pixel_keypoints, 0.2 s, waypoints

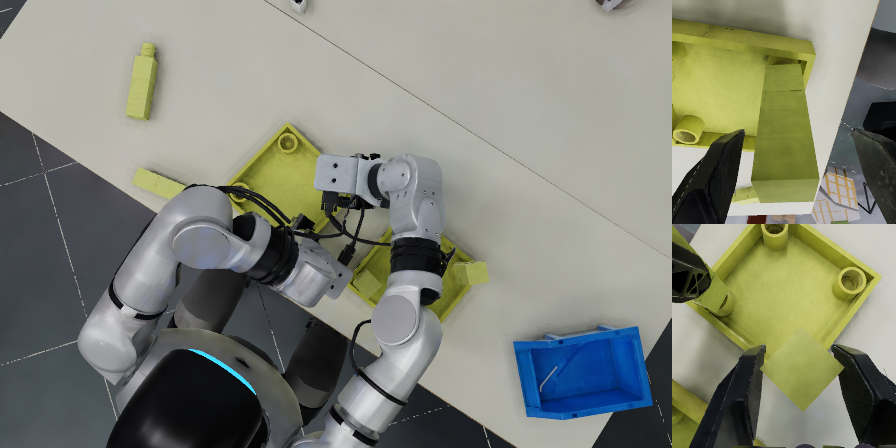R -1 -60 933, -58 -1 82, 9 -99 5, 42. L -79 31 934, -23 -9 97, -56 83 -6, 69. Camera 1043, 0 -5 -100

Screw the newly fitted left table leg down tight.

R550436505499452506501432504 L469536499434559498467479497
